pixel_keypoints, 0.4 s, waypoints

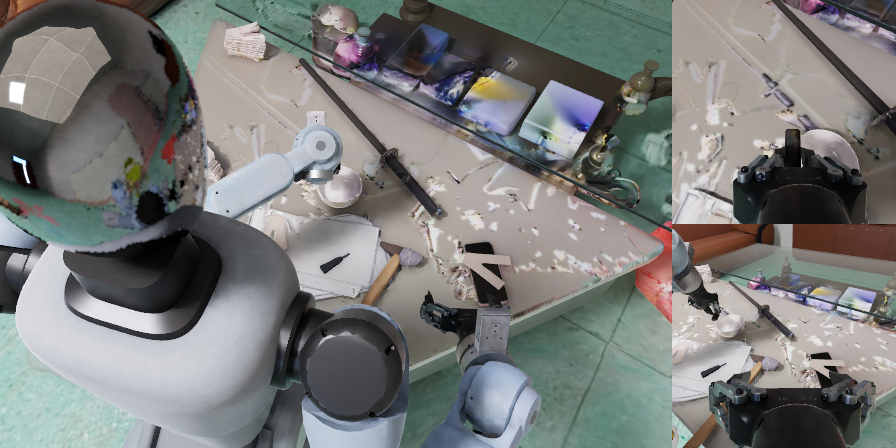R 218 123 1021, 2 -36 93, 100 4 0, 103. L -37 -126 1366, -1 5 100, 100 -2 1, 21. Camera 1163, 0 -54 -84

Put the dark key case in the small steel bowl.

L503435516513447512506444515
